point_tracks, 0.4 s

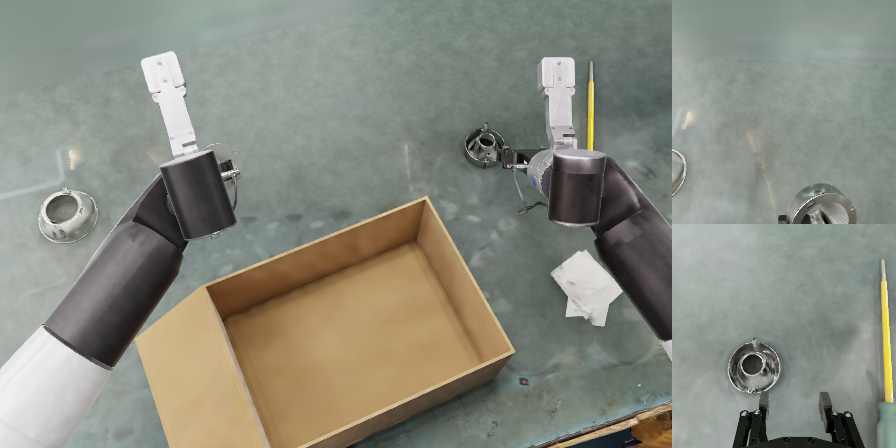R 287 -107 1049, 4 -26 96, 100 1 -3, 48. L -189 -70 965, -18 -17 97, 94 -31 12, 13. Camera 967, 0 -44 -90
0: (545.2, 168.1, 0.934)
1: (502.5, 153.3, 1.051)
2: (547.4, 153.7, 1.048)
10: (200.1, 183.9, 0.849)
11: (212.2, 170.7, 0.967)
12: (189.5, 177.8, 0.963)

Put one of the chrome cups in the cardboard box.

0: (524.6, 136.3, 0.915)
1: (476.3, 137.4, 1.032)
2: (521.4, 133.7, 1.035)
10: (241.4, 207.2, 0.771)
11: (266.8, 184.0, 0.885)
12: (251.3, 183.6, 0.886)
